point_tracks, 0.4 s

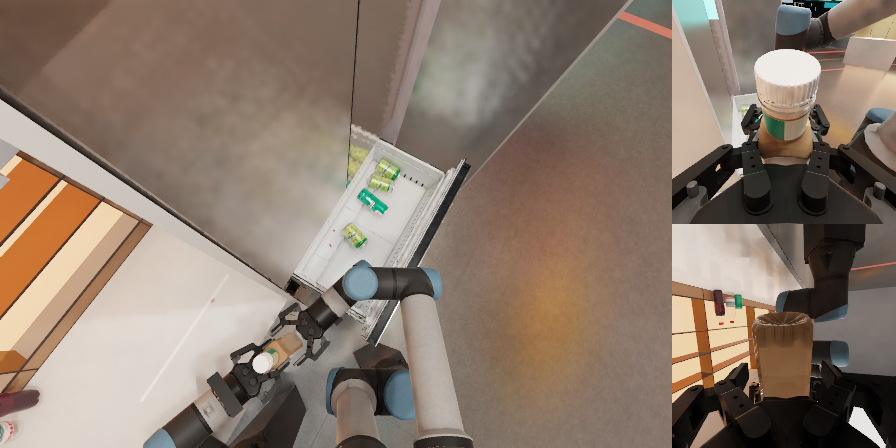R -130 317 838, -74 66 -11, 66 71 -24, 85. L -143 313 795, 69 -46 55, 66 71 -24, 48. Camera 1432, 0 -30 -95
0: (320.2, 316.0, 0.851)
1: (272.1, 332.3, 0.851)
2: (297.9, 365.3, 0.825)
10: (233.8, 390.7, 0.729)
11: (285.6, 365.2, 0.787)
12: (268.2, 342.6, 0.804)

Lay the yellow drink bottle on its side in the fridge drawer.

0: (320.4, 315.9, 0.851)
1: (278.4, 340.0, 0.844)
2: (291.6, 357.0, 0.831)
10: (233.7, 390.6, 0.729)
11: (283.7, 362.9, 0.789)
12: (269.9, 344.9, 0.802)
